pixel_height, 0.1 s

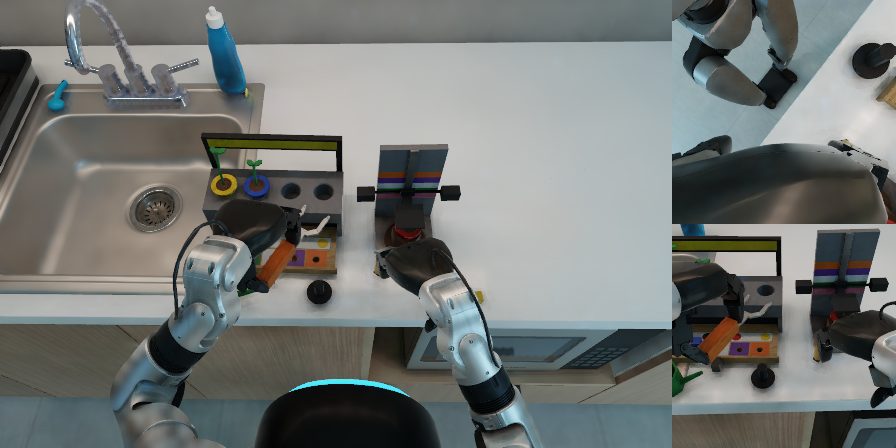R 86 684 274, -23 95 -23, -60 5 80, 91, tips -44 27 119, -48 130 116, -61 44 48. L -90 602 298, 39 90 -19, 50 -3 86, 67, tips 43 47 124, 47 123 118, 60 45 47. Camera 722, -2 86 51, 100 2 0

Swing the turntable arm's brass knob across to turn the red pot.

R397295035504499493505t500501500i500500500 L281263120500500500487i500500500
